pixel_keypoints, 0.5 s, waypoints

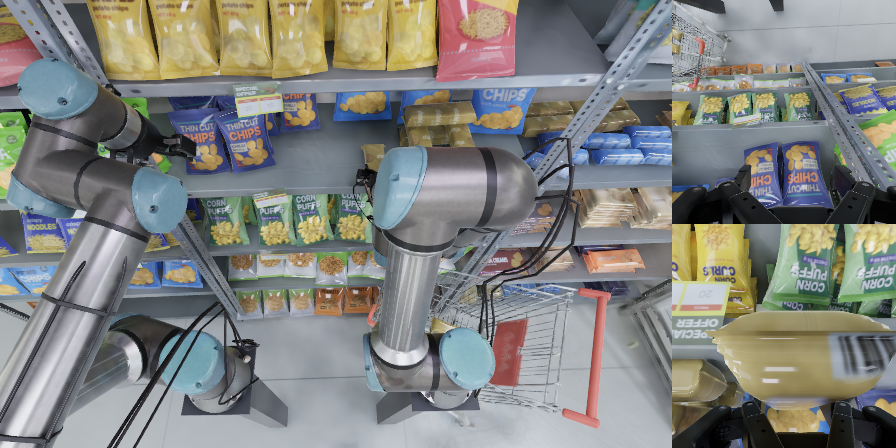R 123 -167 1091, -4 -48 88, -100 2 -3, 59. L -346 -140 757, 1 9 100, -100 -1 1, 88. Camera 877, 1 -53 -85

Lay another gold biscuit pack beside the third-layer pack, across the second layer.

R542414429557396431533390439
